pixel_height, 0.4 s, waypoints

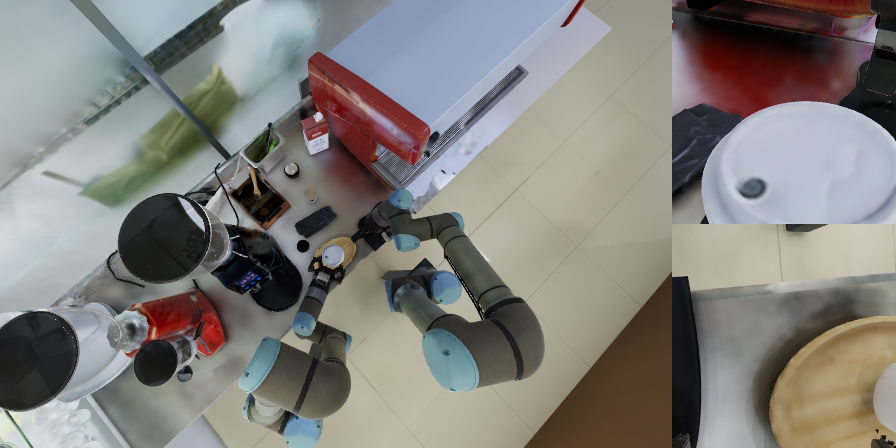R 101 1096 150, -38 89 -27, -71 -46 -53, 87. L -12 1093 64, 33 53 79, 92 0 -38, 75. Camera 1177, 0 98 18, 100 0 0

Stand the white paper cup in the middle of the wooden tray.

R359237075500500500499 L333257081500500500501
